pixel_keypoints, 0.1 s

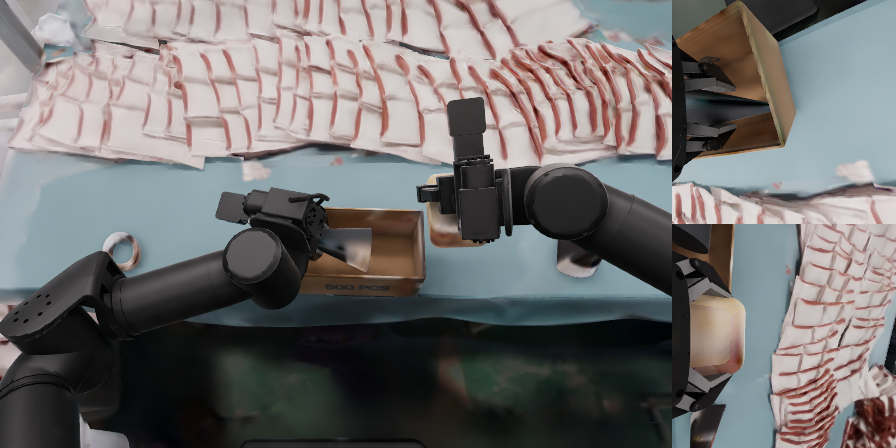R 201 -60 740, 13 -14 98, 99 -9 -14, 89. L -34 27 823, 22 23 95, 23 -96 17, 43. Camera 853, 1 -42 -91

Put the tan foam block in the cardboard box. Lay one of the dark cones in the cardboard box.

R631455500599450496640444504 L464510534483523525481538534
